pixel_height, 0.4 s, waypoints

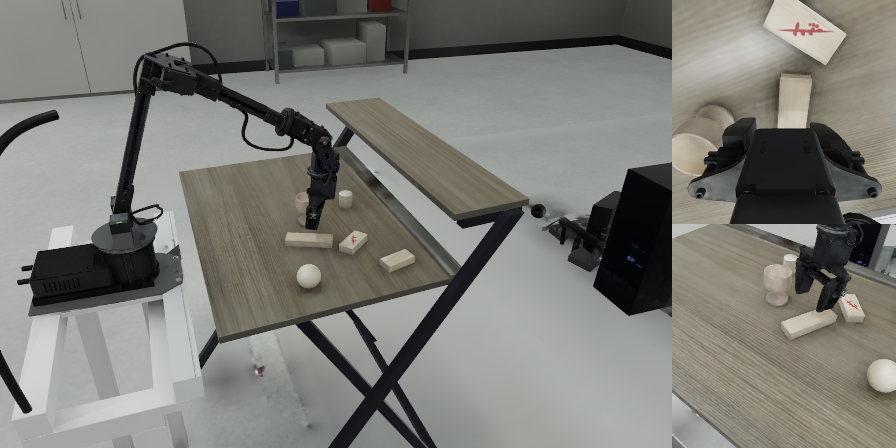R -44 500 892, -11 99 1, -2 1 -100, 48. Camera 554, 0 50 87, 100 0 0

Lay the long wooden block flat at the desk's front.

R312237014499504502501
